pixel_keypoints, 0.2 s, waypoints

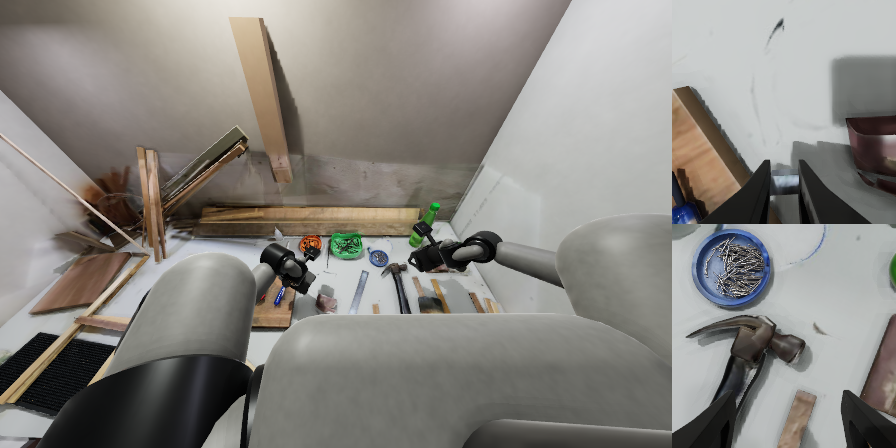R 282 120 653, -21 27 94, 90 -31 30, 56. L -110 209 653, 12 52 85, 86 37 -35, 14. Base. Camera 677, 0 -70 -72

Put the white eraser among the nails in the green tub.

R606545500570558498590544502 L457575498471592502466588494 B500500499
